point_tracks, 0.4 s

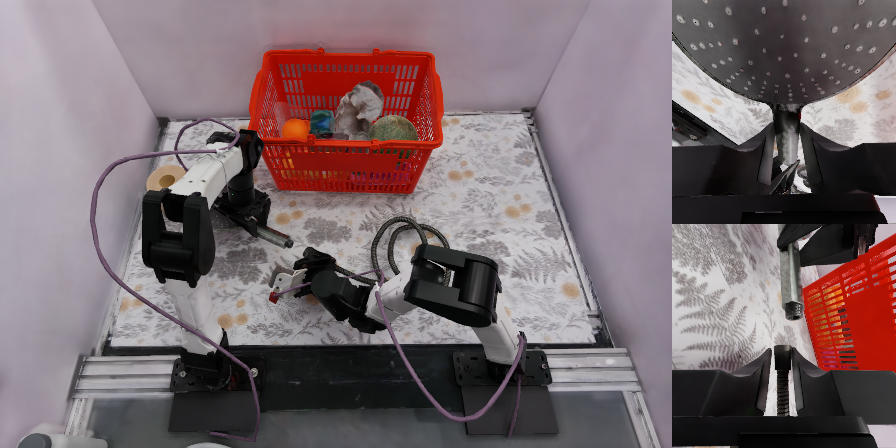R -67 75 988, -60 -51 62, 29 -86 -42, 24. L -193 7 1004, -12 57 81, 48 -68 55, 31. Camera 947, -3 -51 -86
0: (338.1, 285.8, 0.914)
1: (305.3, 263.3, 0.997)
2: (310.2, 247.9, 0.979)
10: (254.3, 195.8, 0.906)
11: (262.3, 219.7, 1.018)
12: (249.9, 234.3, 0.989)

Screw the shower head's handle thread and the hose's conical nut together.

0: (336.2, 293.0, 0.904)
1: (306.7, 259.5, 0.976)
2: (307.4, 253.8, 0.963)
10: (260.8, 194.6, 0.911)
11: (260.1, 227.2, 1.005)
12: (255.1, 232.1, 0.992)
